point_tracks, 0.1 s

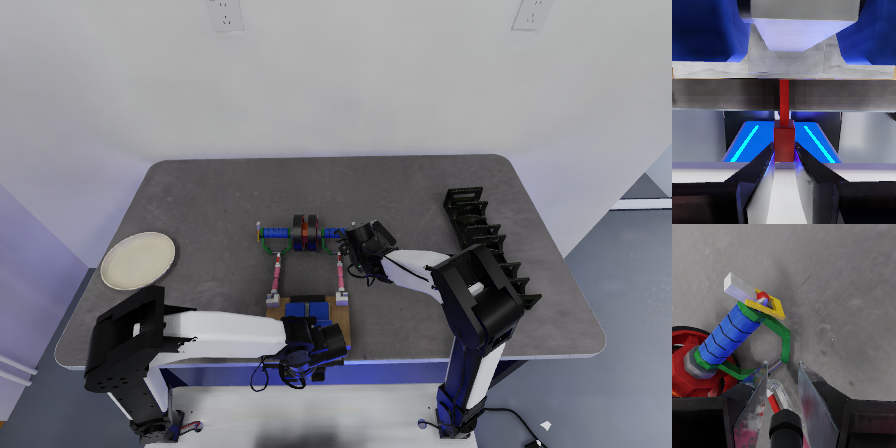R 45 74 919, -18 -6 98, 66 73 17, 20. L -68 341 757, 1 56 83, 100 -4 2, 14. Camera 815, 0 -64 -76
0: (363.5, 257.4, 0.801)
1: (347.4, 245.4, 0.915)
2: (356.9, 255.7, 0.922)
10: (301.6, 361.1, 0.658)
11: (313.9, 372.5, 0.757)
12: (299.2, 373.1, 0.757)

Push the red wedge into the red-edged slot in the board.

0: (363.6, 257.4, 0.801)
1: (347.5, 245.4, 0.915)
2: (356.8, 255.7, 0.922)
10: (301.8, 357.3, 0.662)
11: (311.0, 368.7, 0.762)
12: (302.3, 369.1, 0.761)
